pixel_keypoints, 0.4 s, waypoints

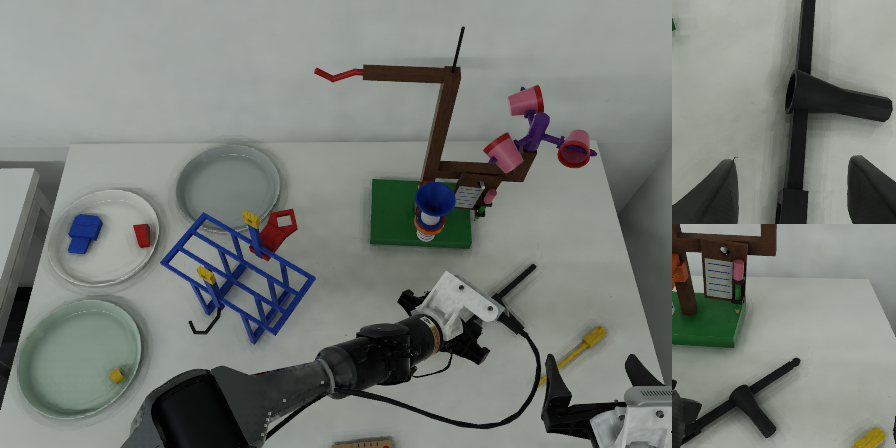R 301 171 708, 1 -65 76, 100 0 -2, 87. L 189 137 897, 58 -8 81, 71 54 -45, 43. Camera 912, 0 -50 -87

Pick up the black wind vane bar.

R790857500706716500801716500 L593677507639665516611623506
